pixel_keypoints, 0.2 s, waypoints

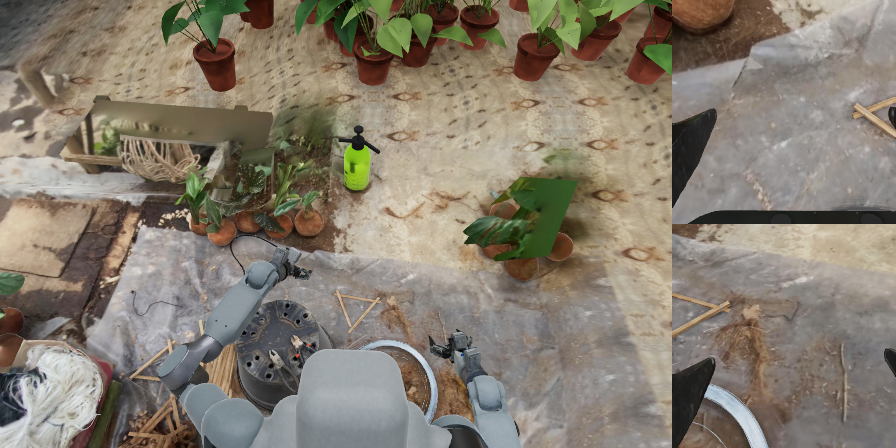R 373 380 1411, -17 -33 93, 98 -19 11, 101. L -133 158 1550, 34 -3 94, 85 43 -30, 101. Camera 1621, -1 -57 -82

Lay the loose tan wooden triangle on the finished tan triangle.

L462569506488576505463553506
